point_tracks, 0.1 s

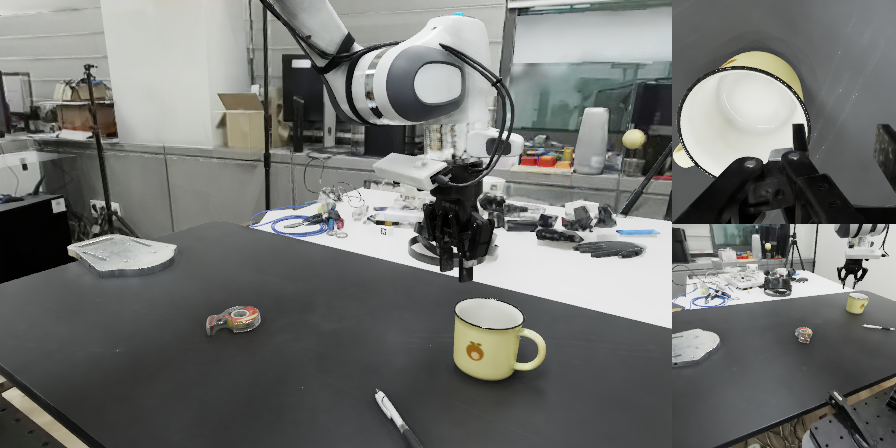R 179 68 700, 6 96 26, -38 -22 90, 43. Camera 399, 0 -96 -29
0: (456.4, 190.7, 0.669)
1: (469.4, 276.5, 0.672)
2: (443.4, 263.4, 0.729)

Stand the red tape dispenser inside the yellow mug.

0: (414.9, 196.2, 0.667)
1: (437.8, 283.7, 0.660)
2: (408.2, 266.0, 0.738)
